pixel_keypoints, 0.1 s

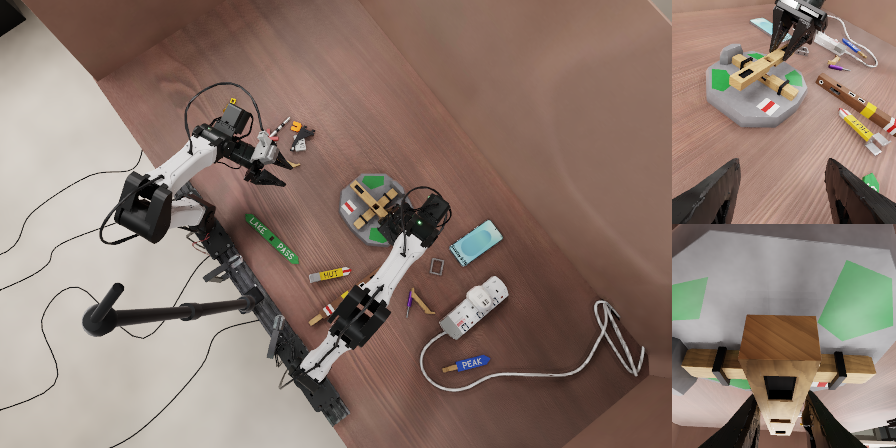R 134 -22 1346, -34 -25 91, -73 68 -9, 22. L -132 -126 1284, 85 42 31, -29 87 -39, 50. Camera 1406, 0 -15 -99

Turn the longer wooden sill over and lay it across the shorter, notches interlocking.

R569504504554483504545494505 L407395500444446499454409501
